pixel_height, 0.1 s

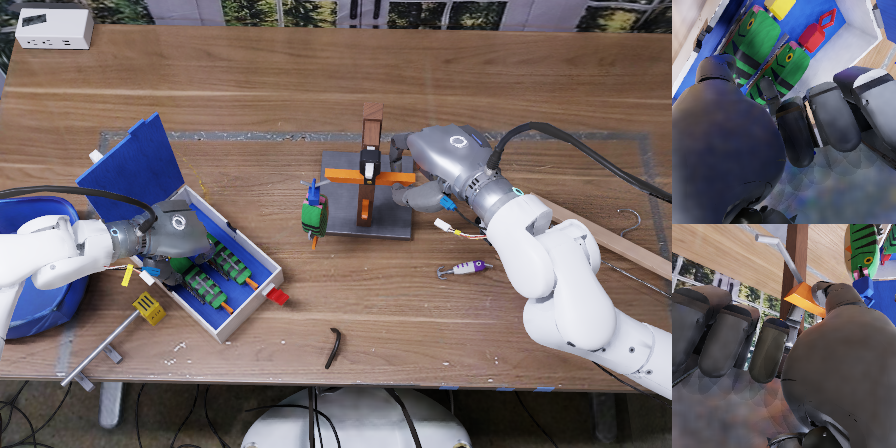R 82 886 458, -29 95 15, -5 14 -99, 10, tips -67 -152 222, -66 -169 224, -35 -148 128, -15 -150 123, 1 -156 118. L -245 1122 415, -19 98 4, 67 9 74, 32, tips -58 149 221, -57 190 221, -27 155 120, -5 155 118, 13 161 109. Camera 1195, 0 92 40, 100 0 0

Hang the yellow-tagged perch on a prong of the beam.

R395179308500500500490t500500500 L190271061499500499502i500500500r500500500
